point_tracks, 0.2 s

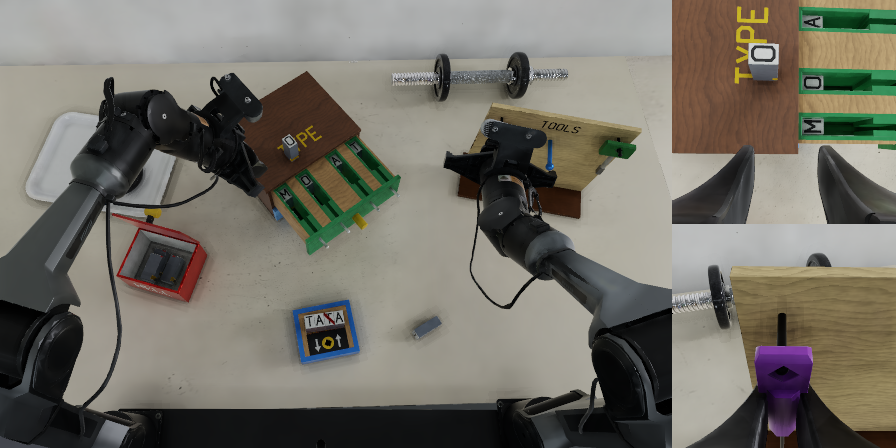R 260 -124 814, 18 -58 80, 98 19 -7, 16. L -129 -96 755, 38 10 92, 62 71 -33, 36. Camera 865, 1 -38 -92
0: (502.2, 185.9, 0.718)
1: (484.7, 145.6, 0.815)
2: (506.6, 149.6, 0.813)
10: (200.6, 140.4, 0.644)
11: (261.1, 173.0, 0.745)
12: (240.3, 148.1, 0.764)

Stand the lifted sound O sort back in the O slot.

0: (502.1, 185.9, 0.718)
1: (489.4, 146.5, 0.815)
2: (501.7, 148.8, 0.813)
10: (211.6, 129.2, 0.650)
11: (270.9, 161.2, 0.751)
12: (249.8, 135.5, 0.769)
